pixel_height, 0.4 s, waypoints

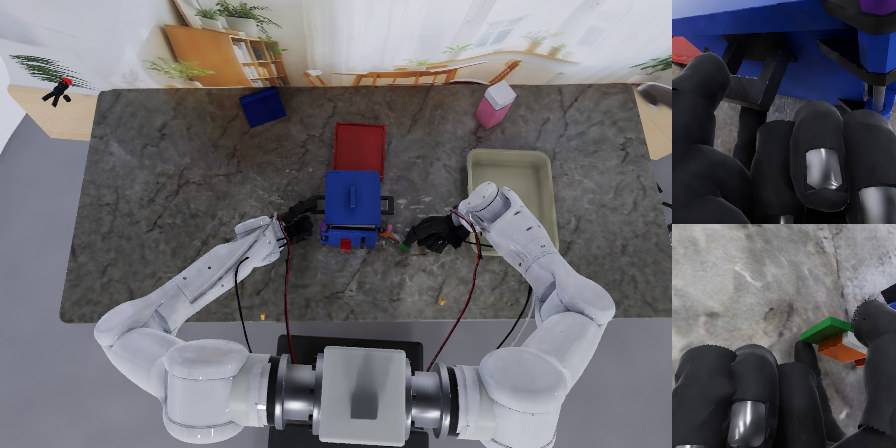R 182 1234 381, -94 11 -33, -10 -99 -7, 39, tips -17 -117 215, -5 -161 204, -25 -123 111, 3 -113 108, 6 -116 93. L -65 1194 483, 51 -2 86, 3 100 0, 20, tips 18 139 196, 28 165 186, -4 137 98, 19 125 96, 23 129 78. Camera 1277, 0 94 34, 100 0 0

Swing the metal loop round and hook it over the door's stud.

R408248043500500500499 L313204083500500501499t500500500i500500500m500500500l500500500
